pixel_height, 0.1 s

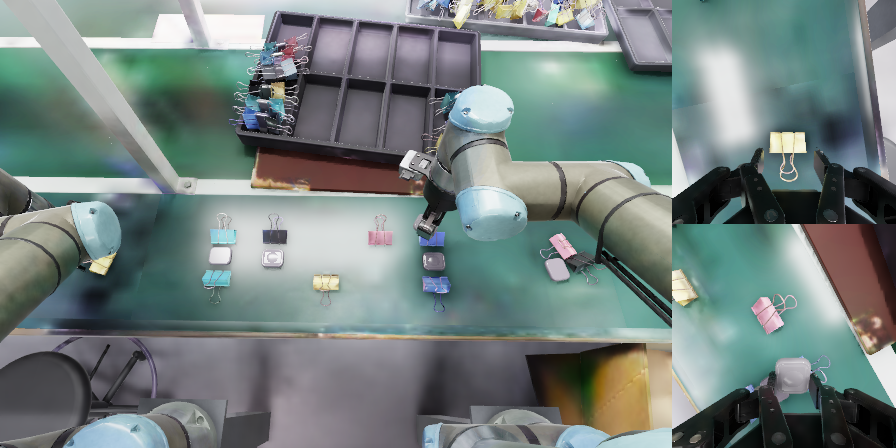R 187 693 321, -1 100 -7, 52 6 85, 40. L -504 712 273, -3 100 2, -23 1 -97, 60. Camera 777, 0 90 43, 100 0 0

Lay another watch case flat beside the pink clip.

R403238085505462500460 L087252064500500500501
